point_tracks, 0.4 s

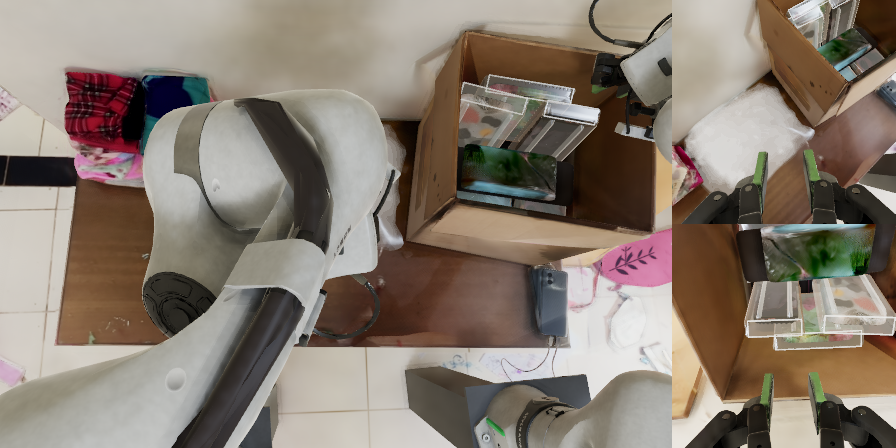R 435 -217 746, 2 -1 100, -98 -18 2, 36. L 20 -39 624, 36 -30 88, 77 63 -10, 36. Camera 1129, 5 -21 -98
0: (662.1, 61.8, 0.626)
1: (629.1, 89.8, 0.746)
2: (594.0, 83.6, 0.747)
10: (315.1, 220.9, 0.518)
11: (367.7, 207.5, 0.621)
12: (334.9, 181.0, 0.627)

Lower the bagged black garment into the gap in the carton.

0: (662.9, 64.7, 0.623)
1: (626.9, 92.4, 0.744)
2: (592.1, 86.0, 0.743)
10: (315.0, 220.8, 0.518)
11: (367.7, 207.5, 0.621)
12: (334.8, 180.9, 0.627)
